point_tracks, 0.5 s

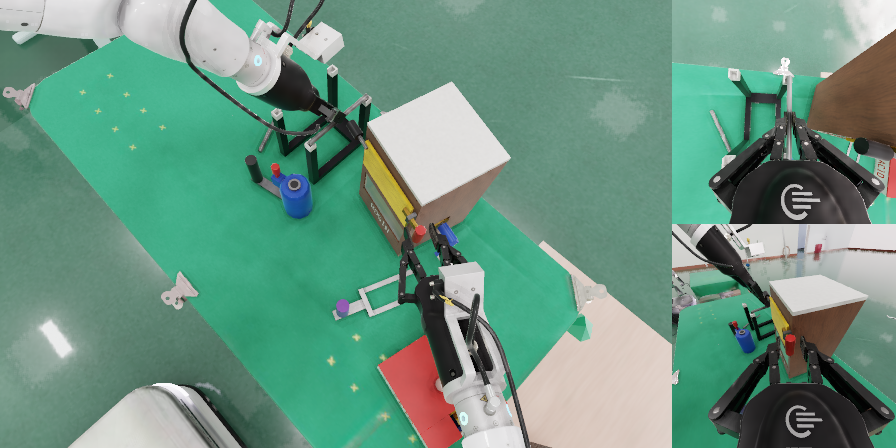R 128 15 682, -15 -75 64, 99 -15 6, 35. L 3 -203 838, 47 6 88, 68 60 -41, 9. Camera 895, 0 -34 -94
0: (443.8, 302.2, 0.605)
1: (402.4, 236.7, 0.681)
2: (437.7, 231.4, 0.684)
10: (302.9, 95.4, 0.733)
11: (342.7, 119.5, 0.832)
12: (332.2, 111.8, 0.844)

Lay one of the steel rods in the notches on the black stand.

0: (443.8, 302.1, 0.605)
1: (402.1, 236.7, 0.681)
2: (438.0, 231.3, 0.684)
10: (302.8, 99.1, 0.743)
11: (340.5, 121.1, 0.845)
12: (333.3, 115.8, 0.853)
